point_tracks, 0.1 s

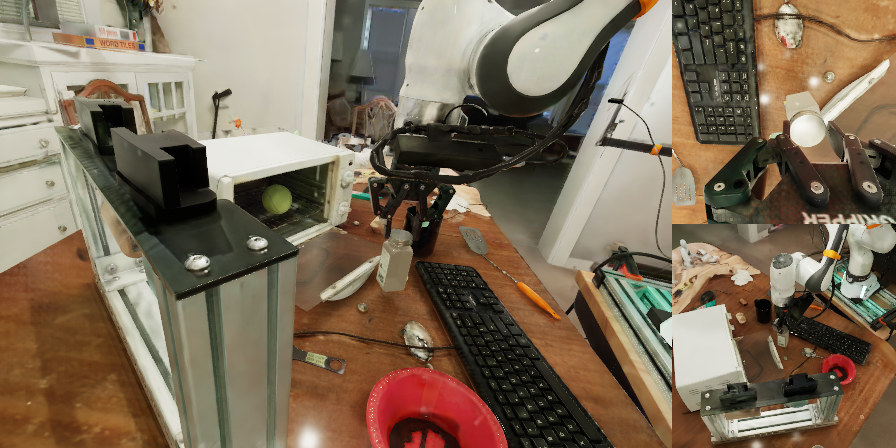R 112 15 560, -10 89 45, -99 -7 -9, 43. Camera 384, 11 -89 -45
0: (416.2, 164.6, 0.506)
1: (419.3, 233.7, 0.563)
2: (383.6, 231.3, 0.557)

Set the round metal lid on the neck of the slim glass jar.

0: (414.8, 171.9, 0.512)
1: (406.4, 238.8, 0.566)
2: (394.1, 238.0, 0.564)
